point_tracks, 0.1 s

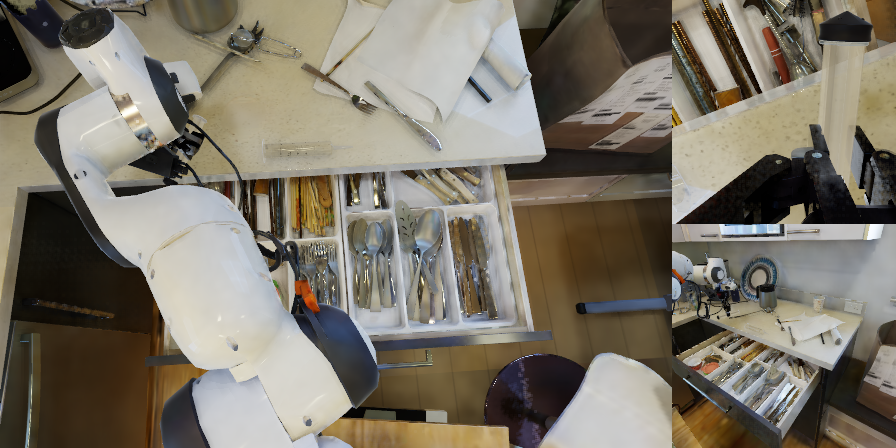R -297 -142 857, 1 28 96, -94 -32 10, 20. Camera 858, 0 -28 -96
0: (159.4, 120.0, 0.742)
1: (192.9, 154.4, 0.855)
2: (174.3, 148.3, 0.859)

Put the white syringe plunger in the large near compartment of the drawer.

0: (160.5, 124.0, 0.741)
1: (188.7, 156.8, 0.855)
2: (179.4, 153.6, 0.857)
